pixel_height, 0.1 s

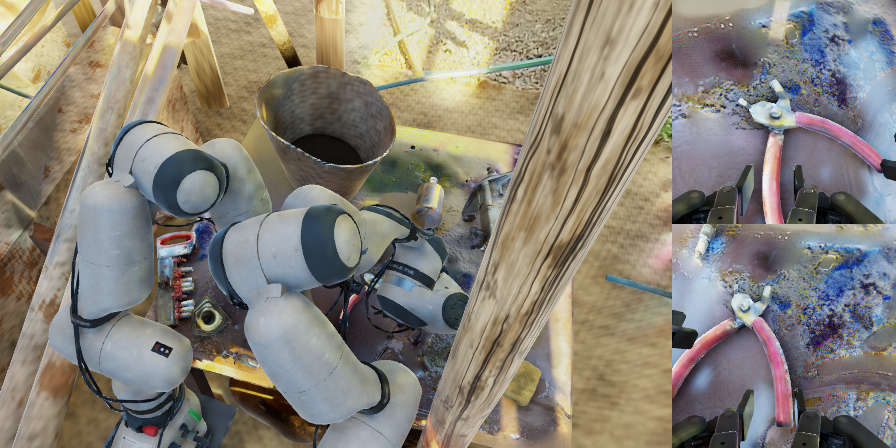R 156 1169 687, -19 84 50, 98 16 10, 39. L 41 1168 753, 44 87 21, 74 -22 -64, 38. Camera 1224, 0 77 64, 100 0 0

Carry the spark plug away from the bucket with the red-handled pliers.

R401315038499499498500 L354292036500500500501
